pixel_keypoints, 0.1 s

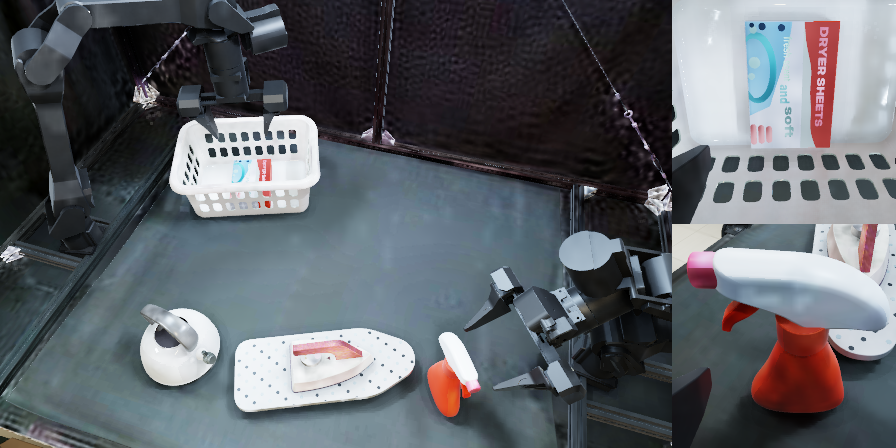R 207 181 669, -81 52 27, -26 -74 63, 86. L -176 -171 897, 3 65 76, 100 -6 2, 86. Camera 745, 0 -63 -78

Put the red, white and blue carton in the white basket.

done
